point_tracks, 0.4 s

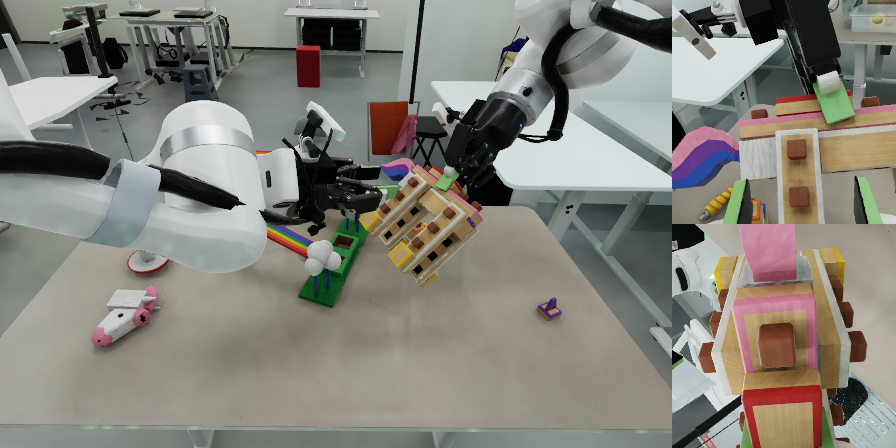R 189 -55 597, -59 80 -1, 60 45 66, 32. L 75 -64 574, 90 -9 42, 38 60 -70, 53. Camera 584, 2 -79 -61
0: (491.5, 133.4, 0.597)
1: (442.9, 182.8, 0.579)
2: (454.9, 198.6, 0.614)
10: (313.0, 187.7, 0.524)
11: (393.8, 196.6, 0.548)
12: (372.1, 172.6, 0.600)

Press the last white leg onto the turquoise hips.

0: (500.3, 145.6, 0.585)
1: (450.9, 203.0, 0.607)
2: (459.7, 208.9, 0.614)
10: (313.0, 187.5, 0.524)
11: (393.7, 196.3, 0.549)
12: (372.2, 172.6, 0.600)
